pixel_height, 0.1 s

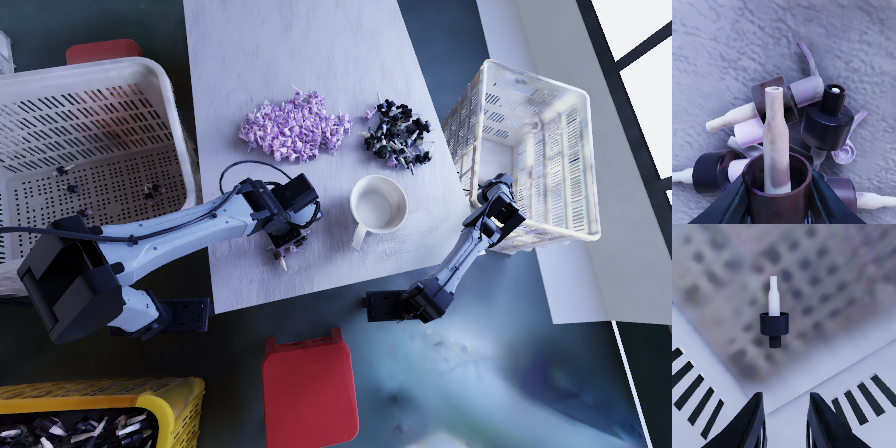R 695 987 366, 17 98 8, 71 -7 -70, 23. L -35 677 170, 14 99 8, 50 -1 -87, 29. Camera 1157, 13 95 27, 99 -14 0

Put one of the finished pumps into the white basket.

R466208173501500499501 L275222519501505500490
